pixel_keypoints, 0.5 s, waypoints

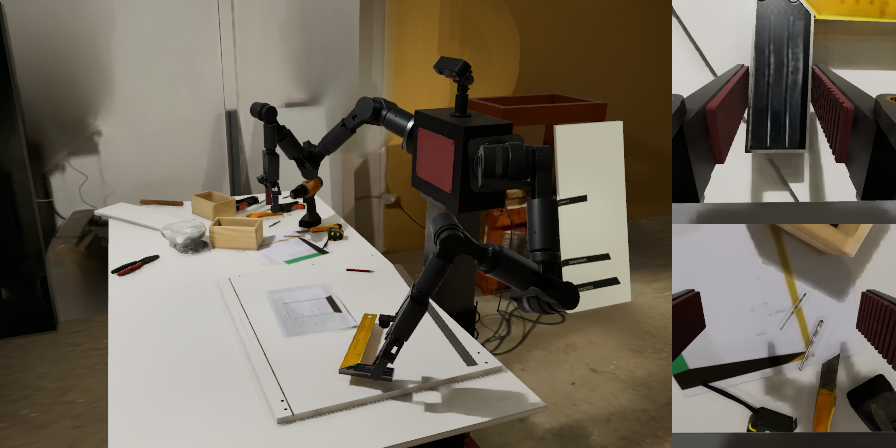R -239 -55 2215, -1 93 35, -35 -34 88, 86. L 96 336 1376, -41 82 40, 22 -34 92, 38. Camera 851, 0 -94 -34

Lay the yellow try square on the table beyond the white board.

R436432500 L561650492538705479537712504
